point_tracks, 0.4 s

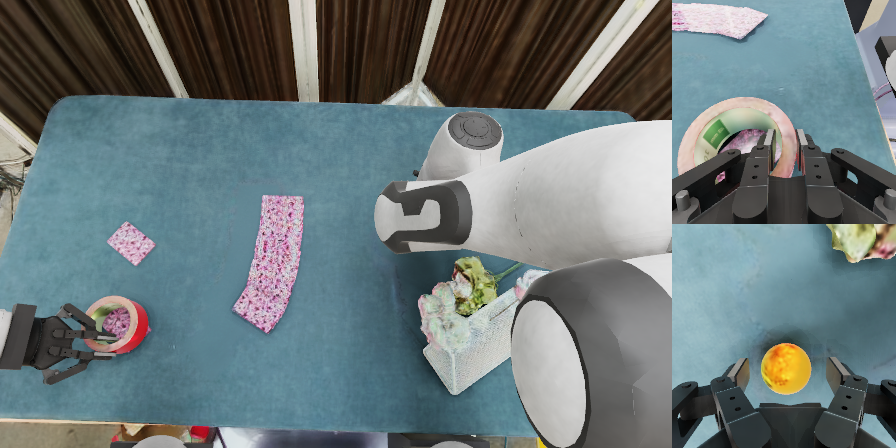R 174 -5 865, -2 36 93, -40 85 -33, 68. L -407 216 762, 69 26 67, -1 94 -35, 18. Camera 846, 1 -35 -94
0: (437.0, 196.2, 0.753)
1: (430.0, 202.9, 0.880)
2: (415.5, 240.3, 0.850)
10: (24.5, 340.8, 0.682)
11: (102.4, 357.9, 0.755)
12: (106.8, 335.3, 0.769)

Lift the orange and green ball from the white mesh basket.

0: (434.6, 195.5, 0.761)
1: (425.0, 211.4, 0.880)
2: (417.9, 230.0, 0.866)
10: (18.1, 339.2, 0.670)
11: (97.0, 361.8, 0.740)
12: (103.7, 329.3, 0.759)
